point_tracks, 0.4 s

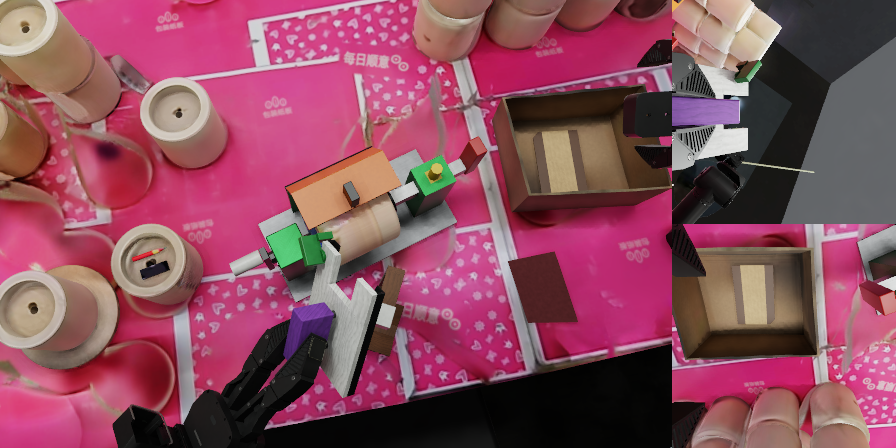R 437 -169 797, -3 -17 99, -6 -98 -17, 108. L -34 127 623, 65 -76 -8, 50 51 -70, 24. Camera 1021, 0 -25 -97
0: (694.3, 103.0, 0.678)
1: (637.1, 151.5, 0.807)
2: (640.0, 61.2, 0.786)
10: (238.6, 414.2, 0.633)
11: (315.3, 350.0, 0.607)
12: (297.1, 324.5, 0.638)

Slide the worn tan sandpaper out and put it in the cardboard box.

0: (694.2, 102.8, 0.678)
1: (637.0, 151.6, 0.807)
2: (639.8, 61.3, 0.786)
10: (264.5, 429.6, 0.645)
11: (325.6, 351.9, 0.627)
12: (322.2, 344.1, 0.646)
